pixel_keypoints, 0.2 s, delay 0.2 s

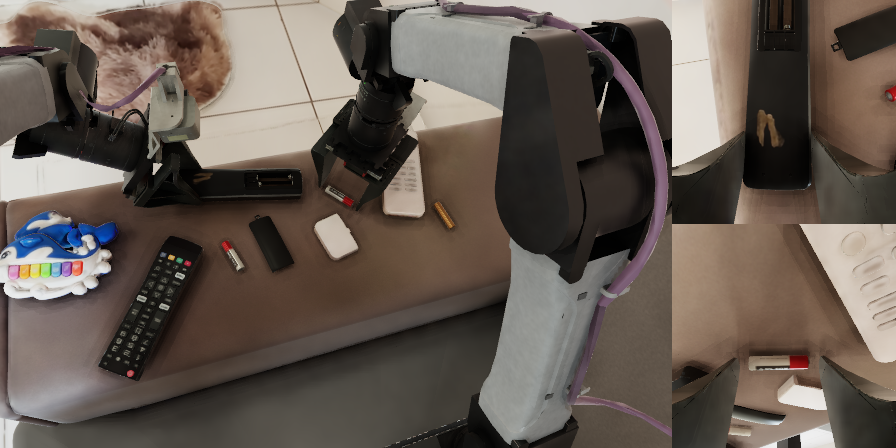R 11 -50 664, -15 45 88, 84 53 -13, 59. L -188 -56 631, 77 19 61, 12 89 -44, 46. Camera 578, 15 -45 -88

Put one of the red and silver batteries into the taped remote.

R524369501493432498522460504 L264400501360462506360413495
